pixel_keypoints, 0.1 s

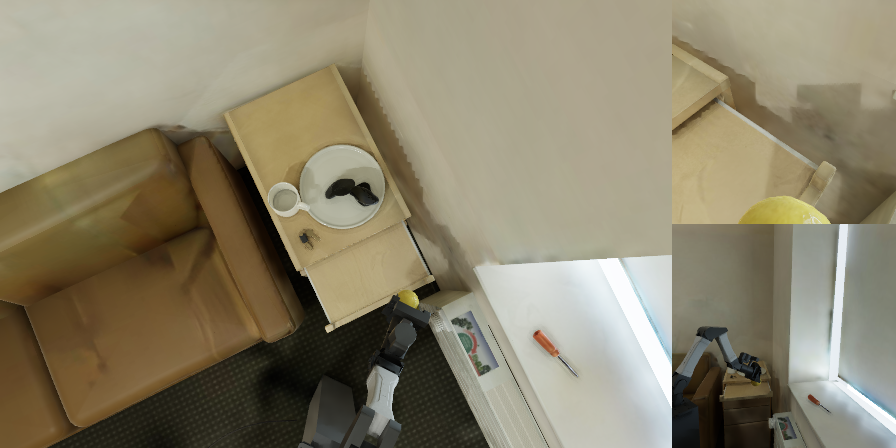R 203 227 1408, 38 -70 61, 90 44 -5, 60. Camera 1503, 0 -12 -99

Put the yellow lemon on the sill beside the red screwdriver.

R575670472583611468595622469
